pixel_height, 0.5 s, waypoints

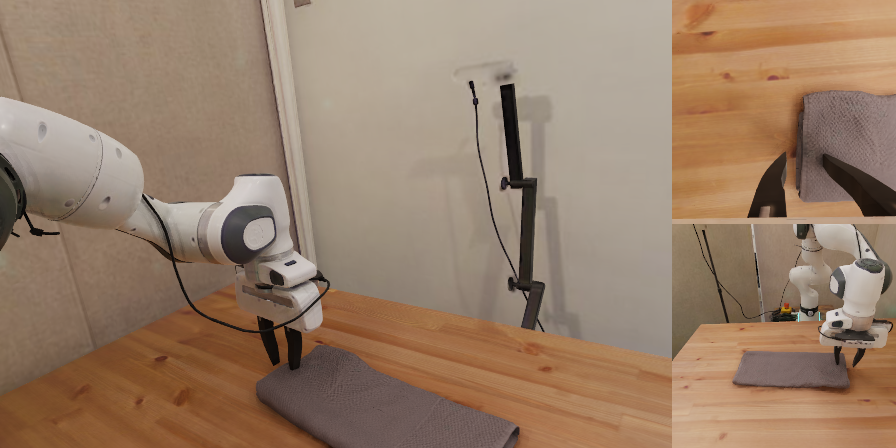R -150 457 782, -1 100 -2, 72 -1 -70, 51. Camera 500, -3 27 96, 99 12 0

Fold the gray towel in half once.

R285359041500500500499
